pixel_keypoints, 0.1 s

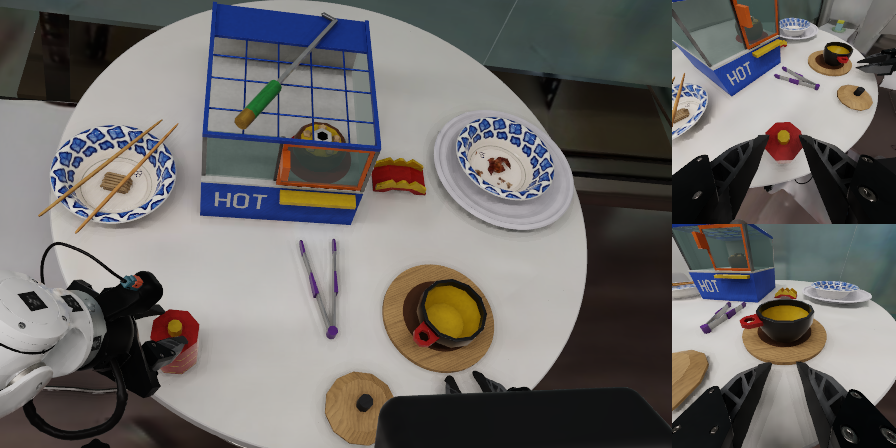R 178 215 905, -27 -54 79, 96 -9 27, 30. L -197 120 775, 37 3 93, 66 70 -28, 36. Camera 856, 19 -52 -83

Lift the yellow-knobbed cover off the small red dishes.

R669838500611736500645728501 L268676511353683509322626510
